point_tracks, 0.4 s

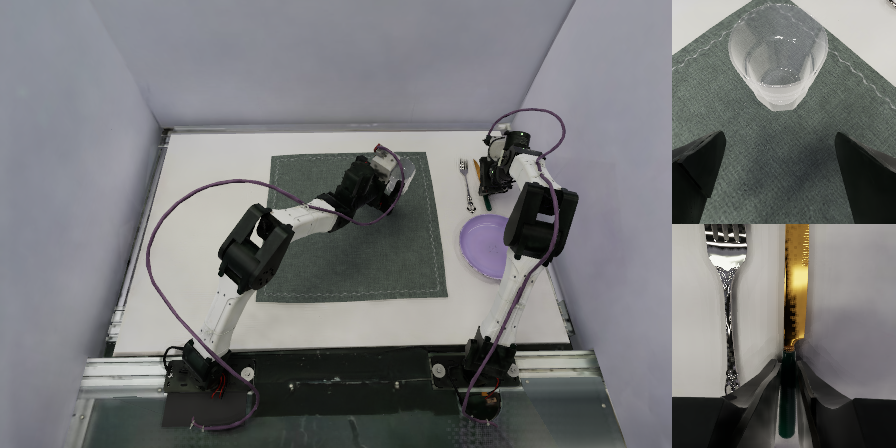R 445 -104 1150, -3 5 100, 100 -3 3, 11. L 129 -100 1067, 60 -40 69, 75 57 -33, 91. Camera 953, 1 -51 -86
0: (503.8, 182.9, 1.030)
1: (480.0, 189.2, 1.150)
2: (490.2, 188.9, 1.151)
10: (358.0, 203.6, 0.984)
11: (398.7, 199.0, 1.049)
12: (366.9, 177.3, 1.085)

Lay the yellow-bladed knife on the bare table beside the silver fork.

0: (504.9, 182.0, 1.028)
1: (482.8, 188.0, 1.148)
2: (489.5, 187.8, 1.148)
10: (362.9, 202.3, 1.008)
11: (403.0, 196.6, 1.069)
12: (371.5, 175.2, 1.105)
